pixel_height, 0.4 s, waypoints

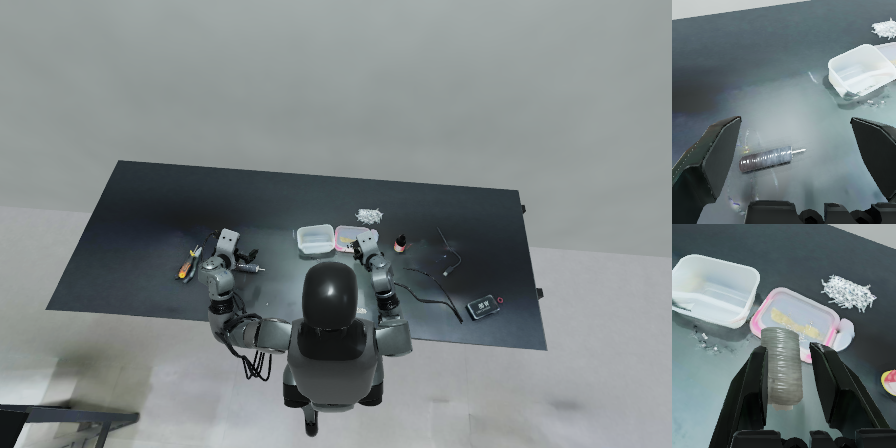R 97 1076 516, -31 62 73, 92 -1 40, 28. L -266 1007 482, 32 60 73, 93 -4 -38, 82. Camera 1197, 1 87 49, 100 -2 0

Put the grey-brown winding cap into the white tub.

R349245082484502495472 L244247190500500500501
